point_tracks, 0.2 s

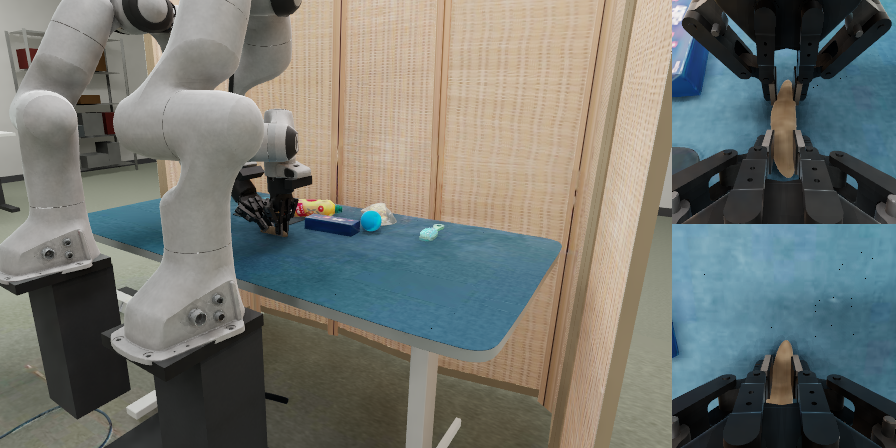R -156 12 1300, 0 96 28, -56 23 -80, 16. L -208 0 1337, 58 79 -20, -58 22 -79, 16. Camera 400, 0 -96 -28
0: (280.8, 187.5, 1.267)
1: (286.1, 226.8, 1.315)
2: (278.0, 229.8, 1.286)
10: (244.1, 192.8, 1.361)
11: (261.6, 225.5, 1.323)
12: (270.1, 222.8, 1.351)

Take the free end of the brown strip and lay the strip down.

0: (280.6, 186.3, 1.265)
1: (289.9, 224.3, 1.328)
2: (273.6, 230.3, 1.269)
10: (243.7, 191.6, 1.361)
11: (256.7, 225.7, 1.308)
12: (273.9, 220.3, 1.365)
